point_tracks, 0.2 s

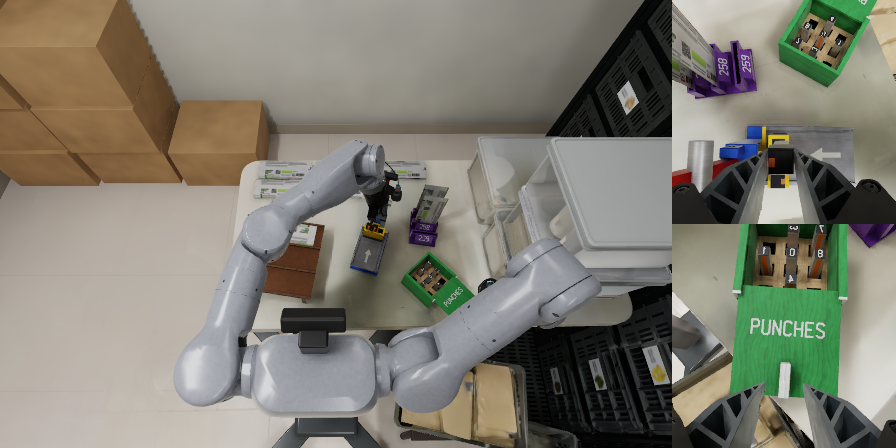R 412 239 1096, -26 20 95, 71 -63 33, 26. L 141 -26 1119, 32 52 79, -28 85 -45, 18. Camera 1212, 1 -48 -88
0: (502.2, 304.5, 0.983)
1: (470.1, 309.6, 1.089)
2: (479.1, 298.9, 1.104)
10: (373.3, 192.1, 1.024)
11: (381.2, 220.7, 1.111)
12: (384.0, 210.2, 1.127)

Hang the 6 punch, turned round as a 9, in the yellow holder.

0: (501.2, 306.0, 0.998)
1: (470.2, 312.1, 1.103)
2: (479.4, 302.1, 1.119)
10: (374.6, 194.9, 1.037)
11: (381.7, 220.0, 1.130)
12: (383.4, 214.6, 1.139)
